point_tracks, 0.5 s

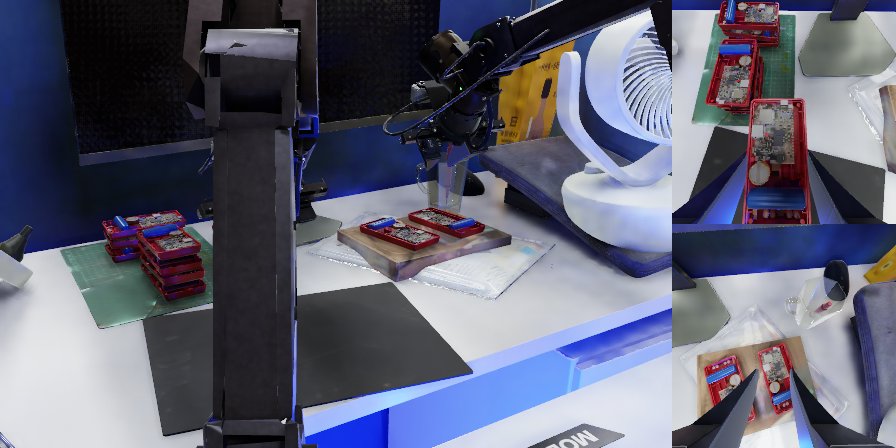R 165 -97 1100, -15 53 83, 95 -16 28, 36. L -109 16 897, -32 59 75, 85 -18 50, 60. Camera 427, -1 -94 -35
0: (463.1, 113.1, 1.000)
1: (423.8, 165.5, 1.093)
2: (455.8, 160.8, 1.108)
10: (275.1, 177.3, 0.808)
11: (279.3, 230.4, 0.917)
12: (223.5, 242.1, 0.877)

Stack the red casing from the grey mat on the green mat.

0: (458.4, 128.8, 0.960)
1: (402.0, 197.1, 1.011)
2: (443.5, 183.3, 1.069)
10: (239.4, 147.0, 0.855)
11: (246.1, 202.7, 0.961)
12: (200.0, 210.2, 0.930)
